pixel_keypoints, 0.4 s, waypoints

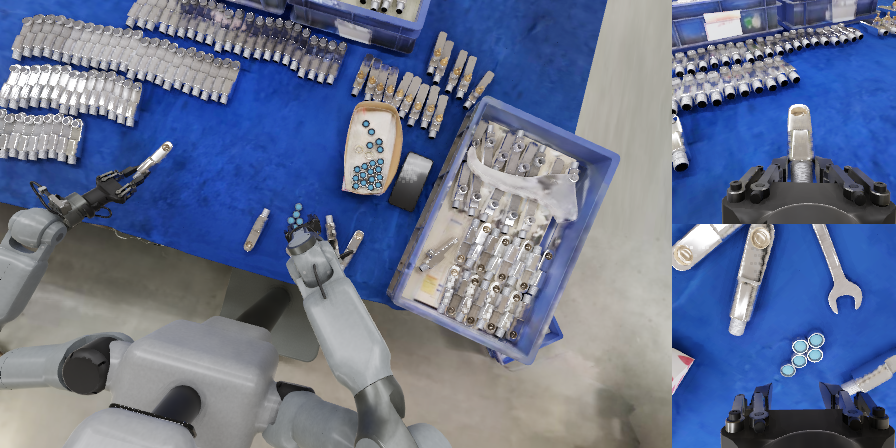R -101 -9 938, -17 -30 94, -88 47 -1, 52. L -561 -157 961, 54 -62 57, 76 65 -1, 29. Camera 1053, 0 -4 -100

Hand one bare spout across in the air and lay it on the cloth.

R486537513501515514474518516 L256455541286412535279410535
